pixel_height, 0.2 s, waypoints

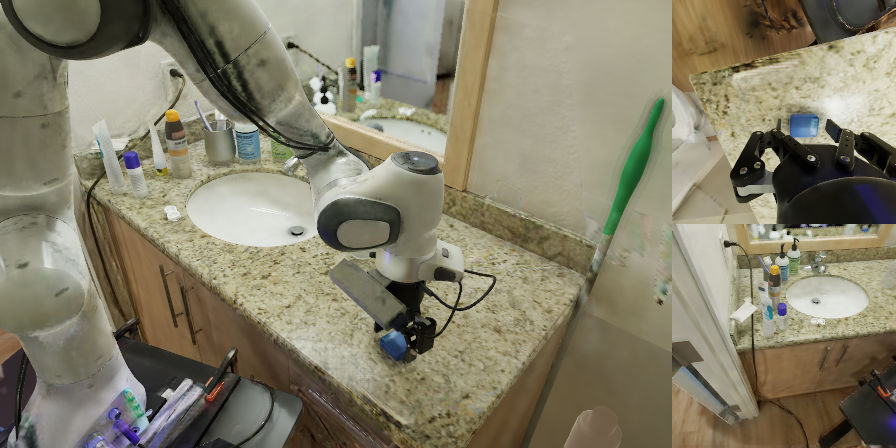R 100 633 567, -2 100 -3, -57 1 82, 79. Camera 650, 0 56 83, 100 0 0

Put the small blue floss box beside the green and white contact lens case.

R395343014503499498501
